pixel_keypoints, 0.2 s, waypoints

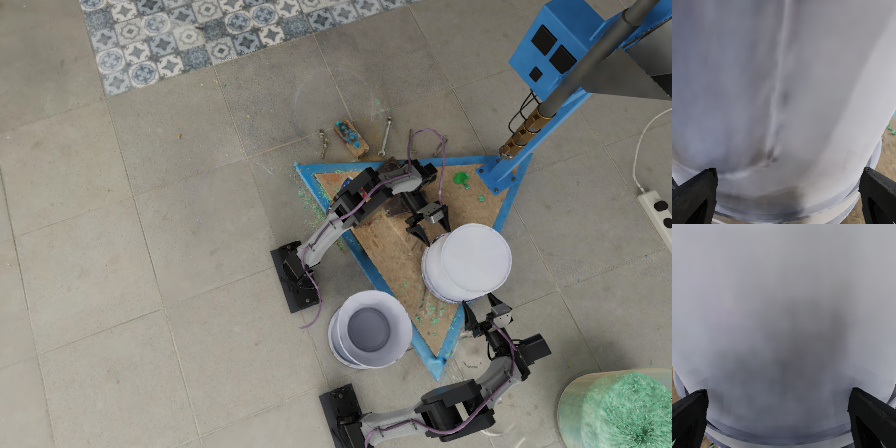R 402 217 1139, -34 -82 46, 94 -32 12, 73. L 300 34 1188, 53 85 -3, -83 51 -21, 72. Camera 1262, 0 -27 -96

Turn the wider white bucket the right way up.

R658662462620611453646591454 L586474455595540447619519444
